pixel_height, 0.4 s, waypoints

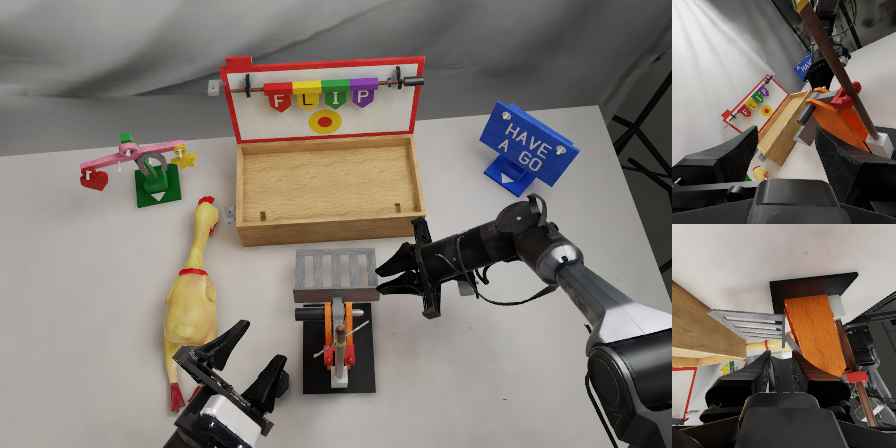R 78 770 269, -80 59 -12, 1 -18 -98, 24. L -102 689 147, 53 13 84, 58 67 -47, 70. Camera 899, 0 90 43, 100 0 0

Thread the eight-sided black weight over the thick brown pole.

R388280133501498500501 L260367144460501492499
